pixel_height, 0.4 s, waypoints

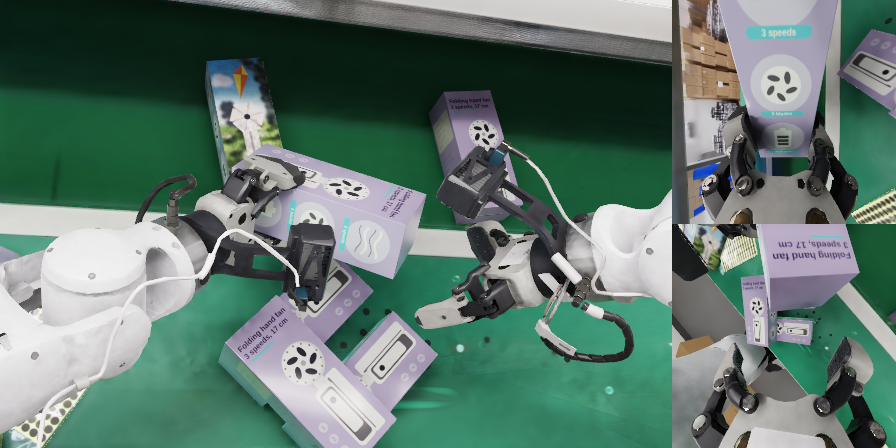R 254 595 176, -52 85 7, 63 33 70, 120. L 90 643 270, 65 46 60, 1 79 -62, 67. Camera 849, 22 91 35, 97 -23 0

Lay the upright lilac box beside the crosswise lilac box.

R421248295475508485501 L322223242529539510478
